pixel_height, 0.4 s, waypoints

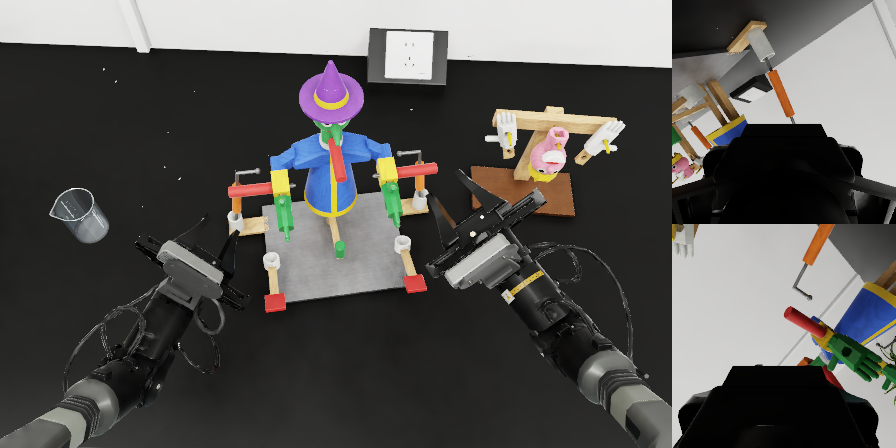R 150 610 389, -51 -13 85, -74 57 -35, 39. L -153 694 376, 34 11 93, -79 -50 35, 37. Camera 824, 1 87 49, 100 -1 0

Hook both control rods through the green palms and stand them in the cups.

R437194102452508534499 L224217102479490459501
